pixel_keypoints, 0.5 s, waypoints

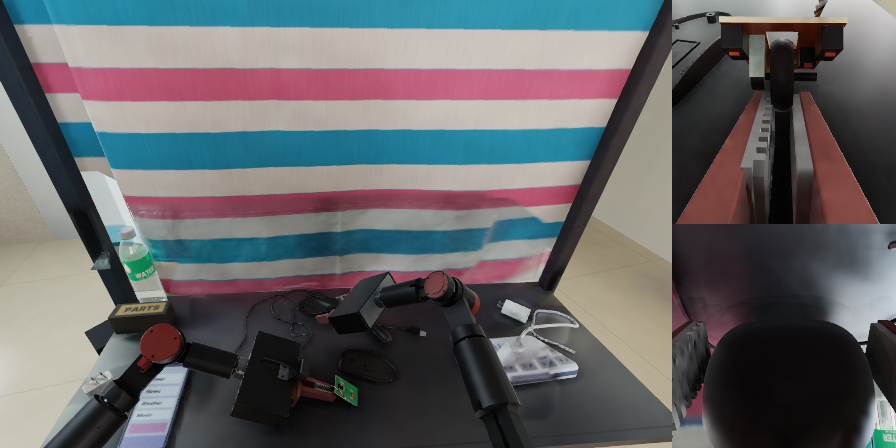R -15 201 750, -65 32 69, -54 43 -72, 60. L -14 312 591, 93 33 15, -6 53 -85, 6. Base. Camera 591, 0 -85 -53

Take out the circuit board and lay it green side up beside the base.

R530618501505612506483648496 L430725502491778472494727529 B500500500
